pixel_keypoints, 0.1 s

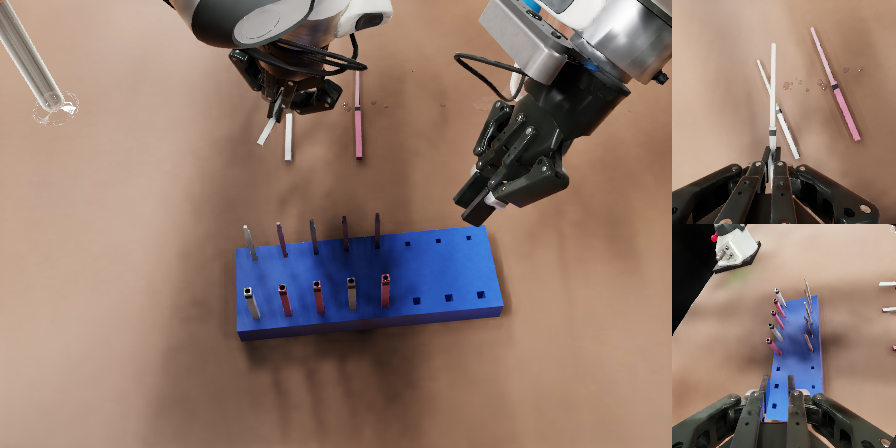R 133 -20 680, -55 71 44, -15 -60 78, 22. L -68 -137 836, -18 37 91, 90 44 0, 6. Camera 706, -5 -52 -85

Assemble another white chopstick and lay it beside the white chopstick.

R713341517626488519614451511 L445221527449330518433322518
